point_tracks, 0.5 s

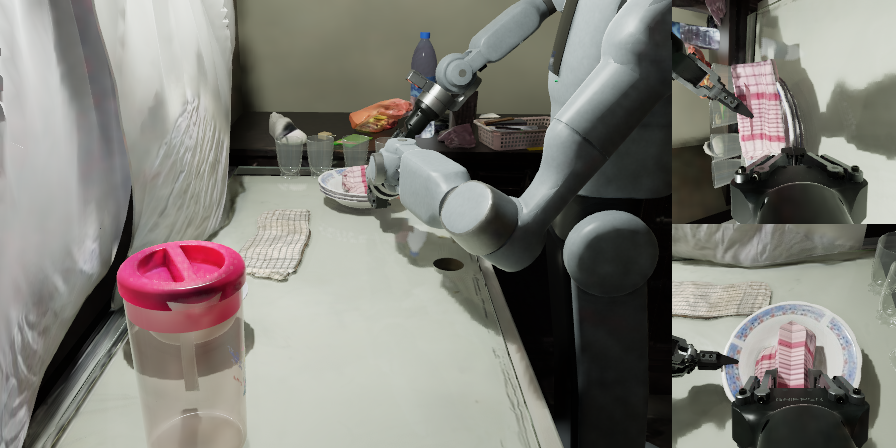R 104 -133 1583, -62 77 16, -7 -25 96, 39. L 78 -64 1500, -14 15 98, 9 99 -13, 3. Camera 553, 0 -93 -38
0: (410.1, 130.8, 1.564)
1: (380.3, 171.8, 1.554)
2: (377.0, 167.6, 1.611)
10: (380.9, 185.9, 1.382)
11: (370.4, 201.3, 1.498)
12: (369.4, 191.6, 1.501)

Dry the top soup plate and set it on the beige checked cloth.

0: (396.7, 133.1, 1.606)
1: (361.5, 166.9, 1.616)
2: (360.6, 165.1, 1.634)
10: (380.9, 185.9, 1.382)
11: (370.3, 200.7, 1.499)
12: (369.4, 192.2, 1.501)
